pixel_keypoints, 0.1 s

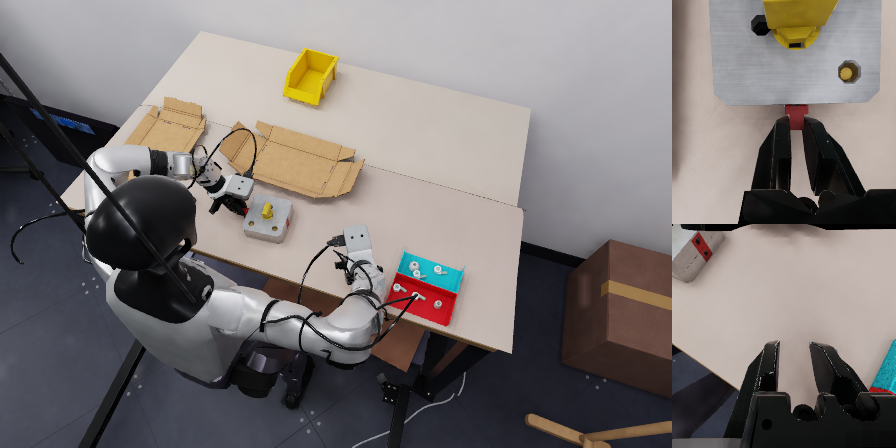R 37 79 951, -15 -16 98, 98 -17 12, 25. L -234 -33 1070, 43 56 71, -27 83 -49, 10. Camera 937, 0 -50 -86

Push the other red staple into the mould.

R536608497526579502543582495 L378436500406486502409475498
